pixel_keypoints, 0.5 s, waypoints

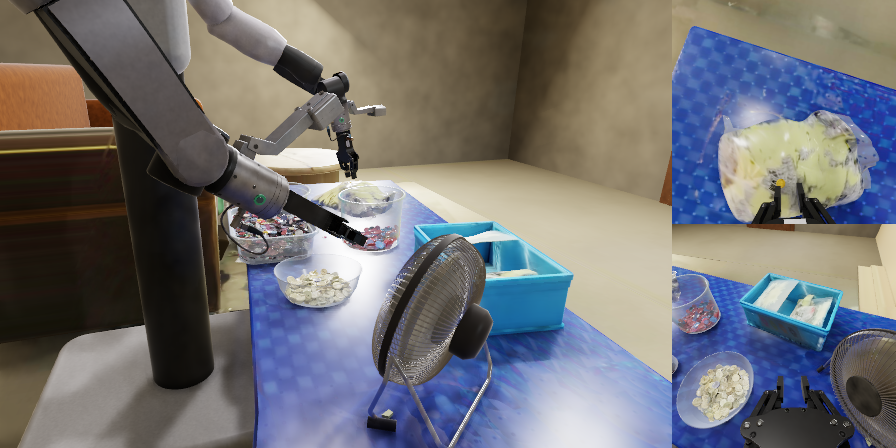R 22 16 636, 68 37 63, 55 29 -78, 22. L 44 -151 1354, 19 88 43, 52 28 -81, 20. Camera 396, 0 -95 -33

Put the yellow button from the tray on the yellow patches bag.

R453466500508512498524523503 L510387415531447407525440424
